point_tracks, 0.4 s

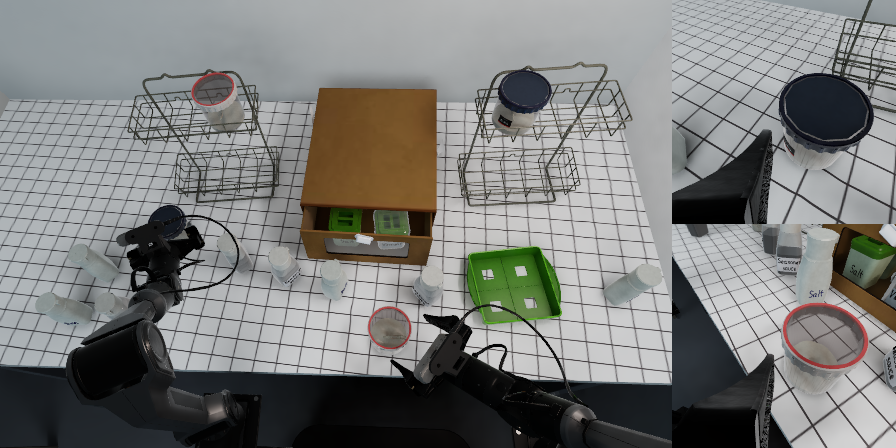R 146 221 785, -61 -22 76, 63 -72 30, 99. L -377 28 938, -28 -45 85, 92 -38 10, 99. Camera 915, -9 -45 -89
0: (468.6, 373.3, 0.694)
1: (395.5, 367.9, 0.767)
2: (432.1, 317.0, 0.803)
10: (164.3, 264.8, 0.837)
11: (193.1, 226.1, 0.944)
12: (142.2, 246.7, 0.932)

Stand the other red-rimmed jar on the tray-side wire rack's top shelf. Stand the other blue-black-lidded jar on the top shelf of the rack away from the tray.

0: (441.4, 357.6, 0.735)
1: (373.5, 353.8, 0.806)
2: (409.1, 305.3, 0.842)
10: (165.1, 250.8, 0.881)
11: (191.9, 214.1, 0.987)
12: (142.8, 233.7, 0.975)
